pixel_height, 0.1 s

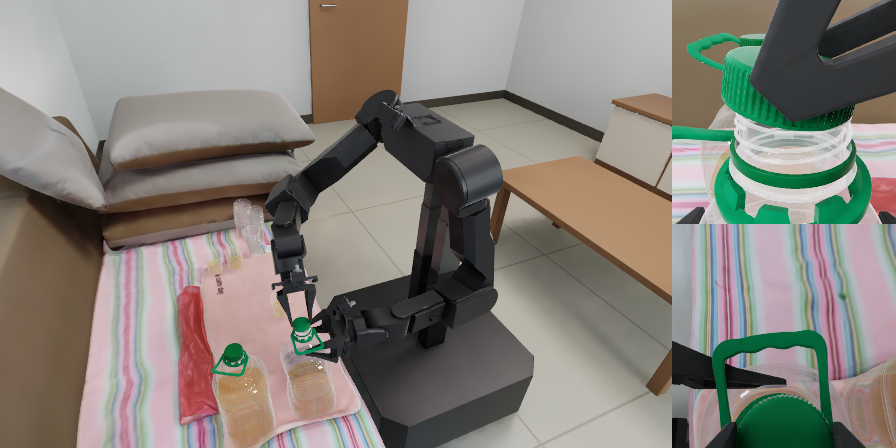R -79 707 654, 19 72 -67, -97 1 -26, 38. L -68 775 654, -96 -1 -27, -27 0 96, 67. Base. Camera 1018, 0 56 83, 100 0 0

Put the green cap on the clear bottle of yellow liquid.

R301320310505499501489 L307340243500500500495 B500500500
